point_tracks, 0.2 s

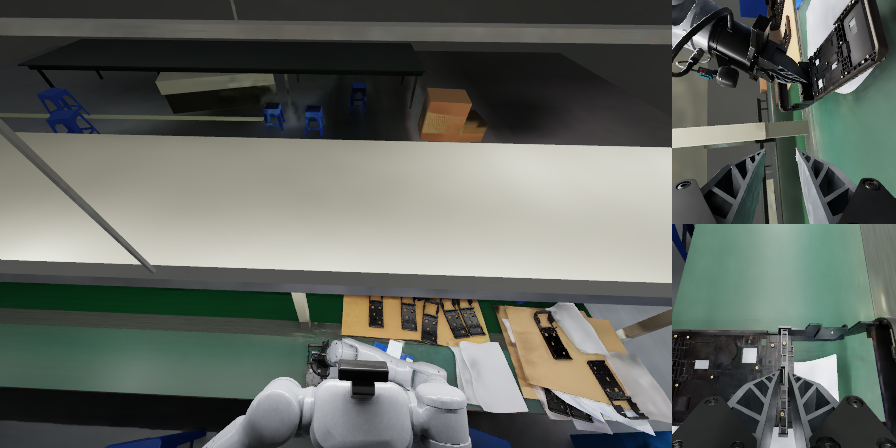R -90 626 1143, -49 52 70, 4 -79 61, 5. L -216 663 1017, 43 -53 73, -10 78 62, 24. Camera 1340, 0 -65 -76
0: (328.5, 358.8, 1.059)
1: (315.9, 365.9, 1.135)
2: (316.3, 359.6, 1.151)
10: (263.1, 421.9, 0.929)
11: (282.5, 391.0, 1.030)
12: (282.2, 387.0, 1.003)

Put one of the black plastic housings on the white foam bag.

0: (329.3, 359.0, 1.076)
1: (316.7, 365.5, 1.153)
2: (317.0, 360.6, 1.166)
10: (263.2, 421.9, 0.929)
11: (282.5, 391.1, 1.031)
12: (282.2, 387.0, 1.003)
